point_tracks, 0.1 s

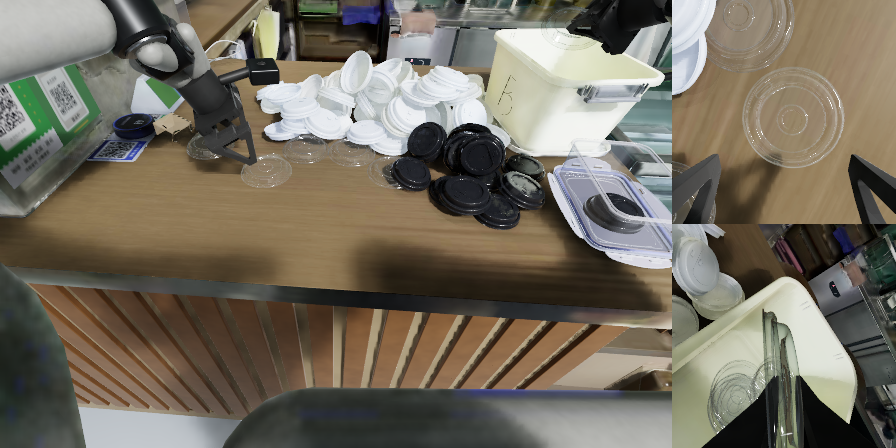R 405 -334 557, -22 -30 93, 54 -83 -14, 10. L -153 -136 562, 34 51 79, 33 73 -60, 82. Base. Camera 373, 1 -70 -72
0: (656.9, 1.9, 0.445)
1: (571.3, 33.5, 0.559)
2: (582.9, 17.0, 0.555)
10: (198.3, 84.0, 0.466)
11: (250.9, 162.1, 0.531)
12: (240.8, 127.0, 0.592)
base: (0.000, 0.000, 0.000)

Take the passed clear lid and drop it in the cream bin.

0: (656.7, 3.5, 0.450)
1: (573.1, 35.8, 0.565)
2: (584.5, 20.3, 0.561)
10: (202.4, 91.9, 0.475)
11: (254.7, 167.9, 0.537)
12: (244.5, 133.2, 0.600)
